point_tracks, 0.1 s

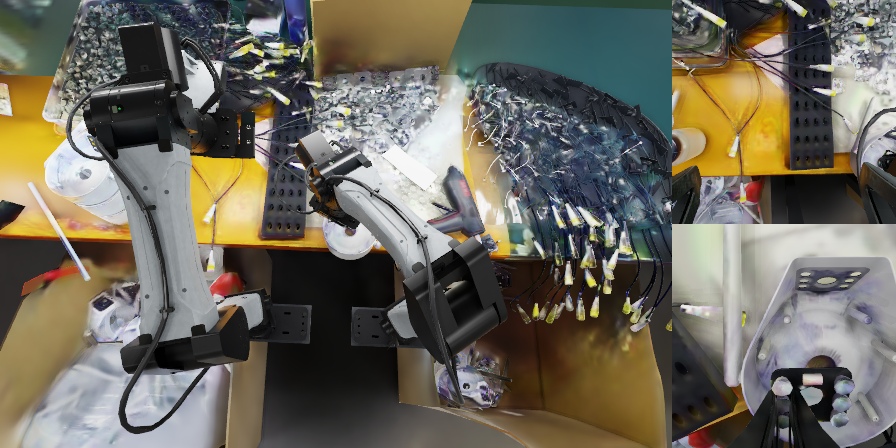R 9 -23 780, 2 20 98, 87 49 -11, 10. L -189 -140 596, 2 -15 99, 100 3 -2, 98. Camera 829, 0 -31 -95
0: (339.7, 198.1, 0.662)
1: (334.0, 209.8, 0.781)
2: (346.4, 216.6, 0.778)
10: (188.0, 129.7, 0.478)
11: (255.6, 138.4, 0.595)
12: (182.9, 136.3, 0.598)

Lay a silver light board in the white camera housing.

0: (340.6, 205.9, 0.684)
1: (338.7, 220.1, 0.802)
2: (346.7, 224.5, 0.799)
10: (188.0, 129.6, 0.478)
11: (255.6, 138.3, 0.595)
12: (182.9, 136.2, 0.597)
